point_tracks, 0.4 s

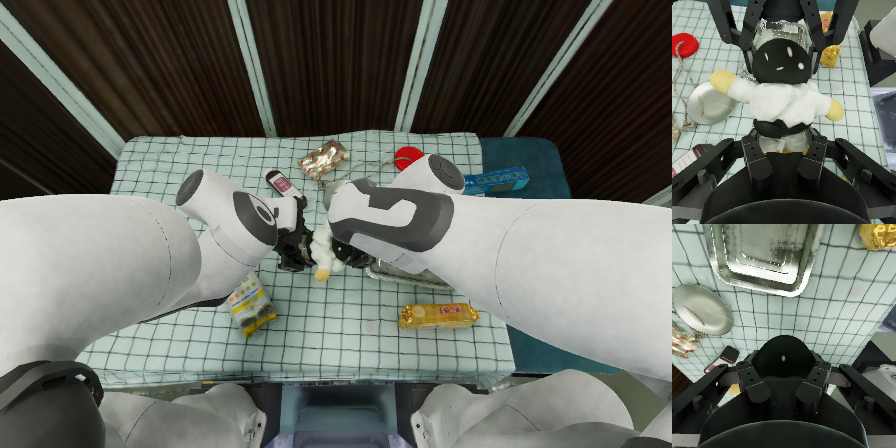R 29 48 769, -41 39 82, 1 91 -42, 70. L -64 59 785, 51 36 78, 1 91 -42, 61. Camera 865, -1 -42 -91
0: (375.5, 224.8, 0.670)
1: (348.1, 227.0, 0.788)
2: (349.3, 263.7, 0.750)
10: (274.9, 231.9, 0.691)
11: (308.1, 266.0, 0.768)
12: (308.8, 233.5, 0.802)

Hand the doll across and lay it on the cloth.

0: (374.6, 225.8, 0.670)
1: (347.0, 225.4, 0.790)
2: (348.8, 268.3, 0.746)
10: (274.6, 231.0, 0.691)
11: (307.7, 256.8, 0.776)
12: (308.2, 240.1, 0.794)
